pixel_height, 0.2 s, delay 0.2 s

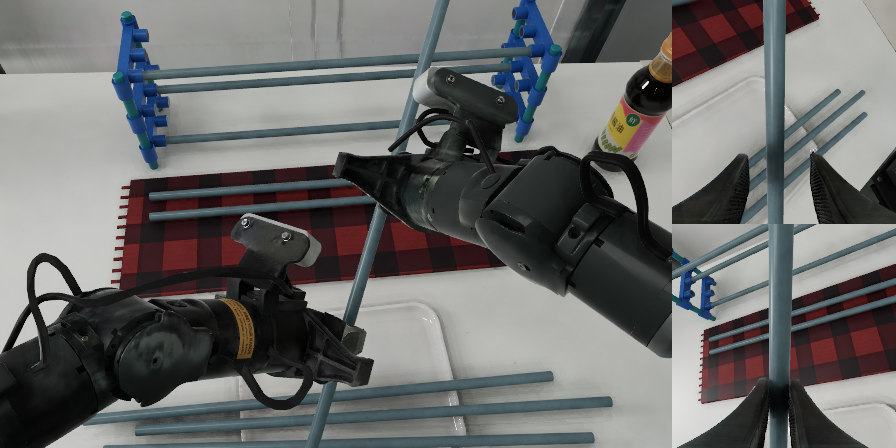R 59 448 331, -31 71 63, 90 43 -4, 12. L 5 512 209, 59 73 33, 76 -38 -52, 39. Camera 717, 1 84 54, 100 -1 0

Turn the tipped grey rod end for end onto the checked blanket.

R381164276505471475488 L290338215500503507501
